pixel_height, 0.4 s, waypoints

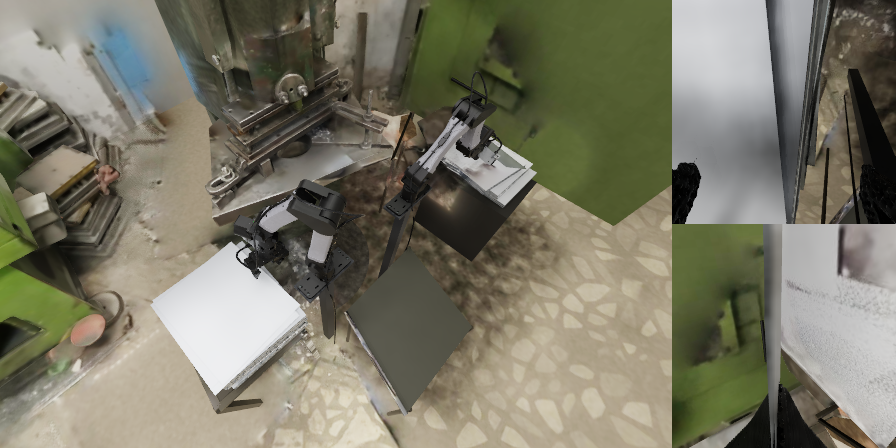R 682 1076 1107, 57 54 62, -46 83 -30, 1. L -240 1032 465, -15 96 -22, 70 26 66, 93. Camera 1358, 0 85 53, 100 0 0

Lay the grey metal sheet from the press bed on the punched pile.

R480147264503498497499 L263268331500498508501
